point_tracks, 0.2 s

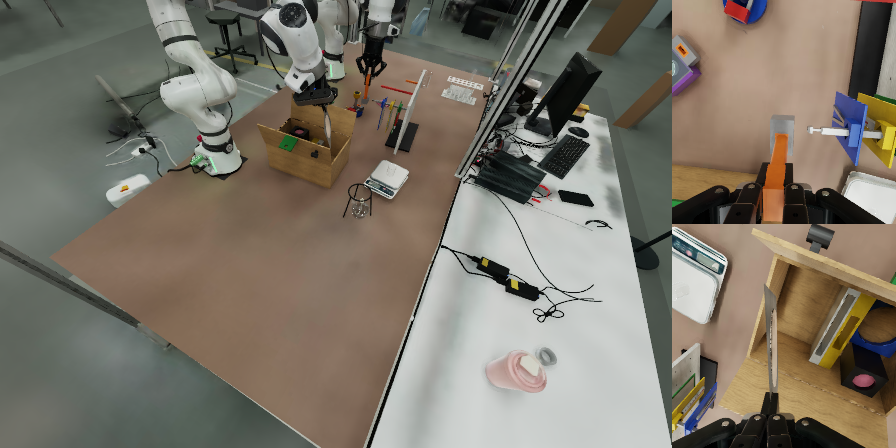R -43 -429 989, 18 23 96, -98 5 17, 2. L 140 -627 1177, -10 65 75, 95 29 -13, 15. Camera 868, 7 -59 -81
0: (316.3, 84.5, 0.874)
1: (327.2, 107.8, 0.987)
2: (321.5, 108.6, 0.991)
10: (373.4, 50.6, 1.087)
11: (371.7, 82.6, 1.175)
12: (364.1, 80.8, 1.179)

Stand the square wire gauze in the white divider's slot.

0: (317.1, 76.7, 0.922)
1: (323.1, 106.3, 1.028)
2: (318.1, 105.7, 1.031)
10: (373.1, 50.6, 1.087)
11: (369.9, 82.2, 1.175)
12: (365.5, 81.2, 1.178)
